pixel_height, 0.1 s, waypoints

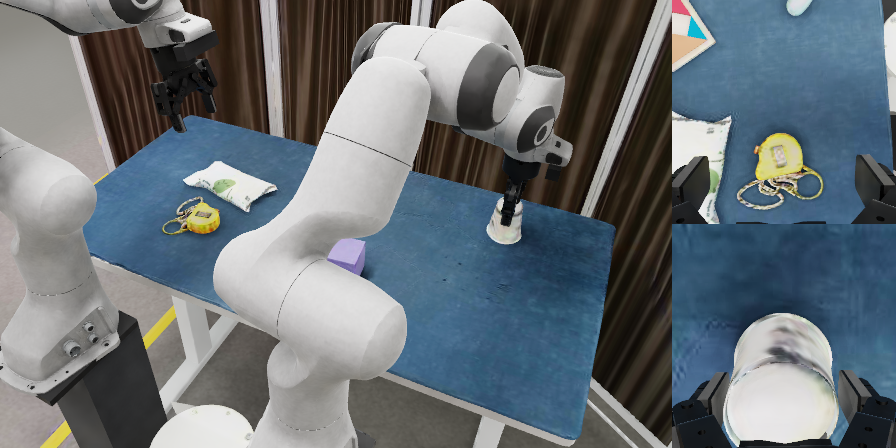R 395 792 1011, 0 100 -1, -42 -1 -91, 64. L -267 573 1015, 22 97 -13, -48 -1 -88, 85. Camera 856, 1 64 77, 100 -1 0

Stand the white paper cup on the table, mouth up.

R510211064500499500454 L196119283501500501500
